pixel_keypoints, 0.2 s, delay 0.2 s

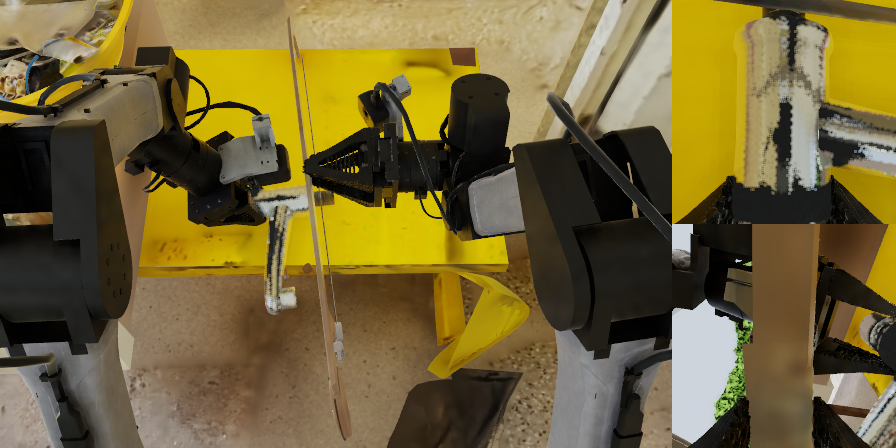R -21 -59 702, -100 4 5, 6 29 95, 33. L -104 -24 799, 52 37 77, 13 85 -50, 42. Camera 709, -1 -49 -87

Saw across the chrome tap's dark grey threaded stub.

R577379577478378608480390560 L355410504419484518418464491
